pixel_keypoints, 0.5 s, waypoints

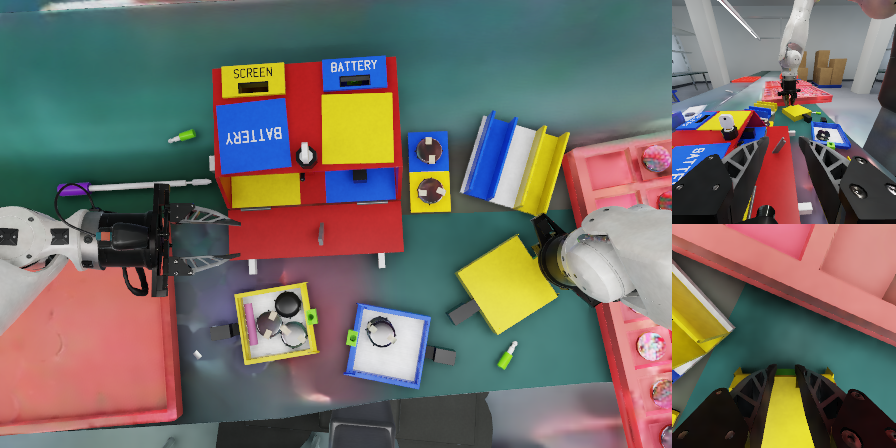R 327 62 824, 5 10 99, 54 84 -11, 24. L -145 21 703, 98 3 21, -1 100 -9, 38. Camera 868, -5 -9 -99

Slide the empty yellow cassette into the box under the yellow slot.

R745554449706546455717569457 L301520500394557500395489500
